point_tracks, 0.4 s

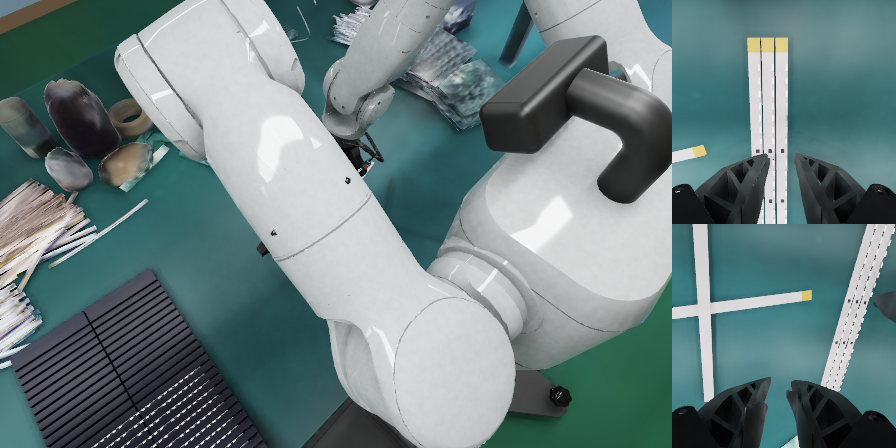R -49 -80 884, -32 57 76, -58 51 -63, 18. L -85 51 855, -1 51 86, -71 60 -37, 18. Camera 798, 0 -51 -86
0: (330.9, 145.6, 0.793)
1: (318.4, 181.8, 0.896)
2: (307.2, 190.0, 0.872)
10: (289.0, 218.0, 0.752)
11: (287.3, 254.9, 0.848)
12: (301.2, 243.3, 0.862)

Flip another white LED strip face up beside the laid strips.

0: (350.8, 152.7, 0.796)
1: (353.8, 184.2, 0.907)
2: (341.7, 194.6, 0.892)
10: (289.0, 218.0, 0.752)
11: (287.2, 255.0, 0.848)
12: (301.2, 243.2, 0.862)
